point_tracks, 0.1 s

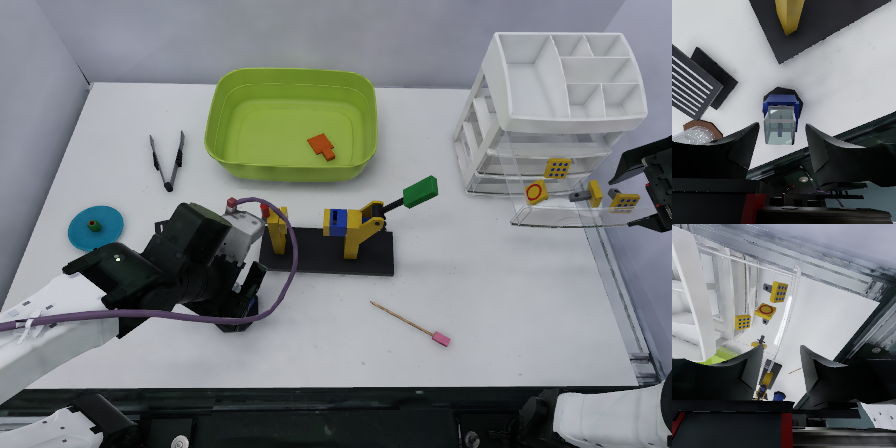R 419 -35 559, 25 18 95, 26 93 -24, 60. L -182 118 642, 19 11 98, 87 44 -21, 76. Camera 704, 3 -49 -87
0: (683.7, 173.1, 0.445)
1: (621.2, 173.3, 0.569)
2: (646.3, 225.2, 0.549)
10: (181.8, 303.8, 0.525)
11: (248.2, 311.4, 0.632)
12: (200.0, 283.2, 0.653)

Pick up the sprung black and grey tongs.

0: (686.7, 169.4, 0.442)
1: (611.8, 169.0, 0.567)
2: (650.1, 215.6, 0.549)
10: (168.8, 290.2, 0.494)
11: (242.5, 302.6, 0.598)
12: (195.1, 269.5, 0.622)
